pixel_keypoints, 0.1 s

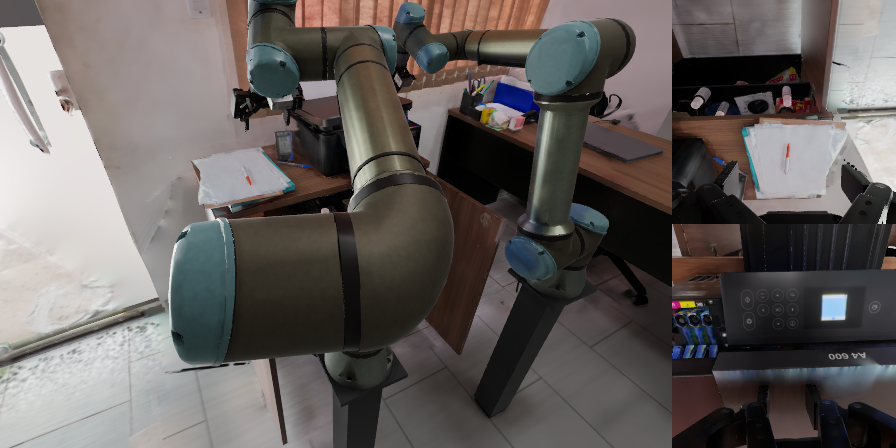R 147 -414 1242, -20 50 84, -89 28 -37, 35. L -158 -227 825, -21 44 87, -91 24 -34, 88. Camera 944, 0 -81 -59

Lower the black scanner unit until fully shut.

R554280503550322504535326501
